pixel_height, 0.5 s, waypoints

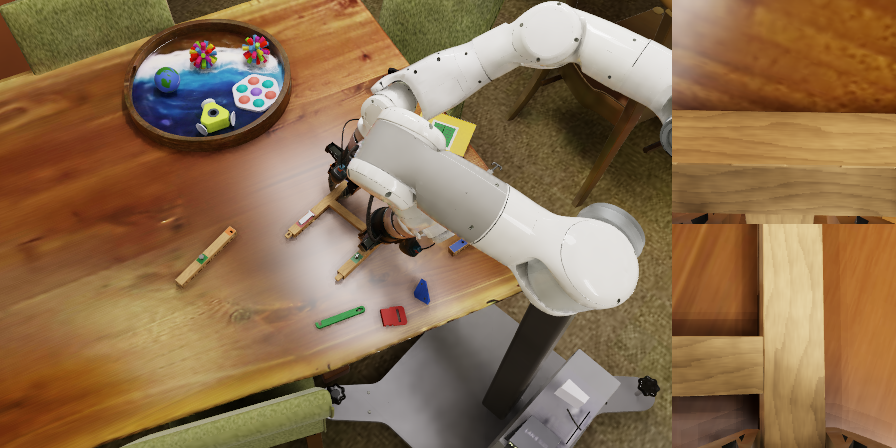R -1 1187 792, -36 93 -5, -70 -23 67, 22. L 65 1191 692, -36 86 35, -69 0 -73, 30. Camera 1204, 0 86 51, 100 0 0

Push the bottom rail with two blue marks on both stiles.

R338194017500501500511 L367231014500500500499
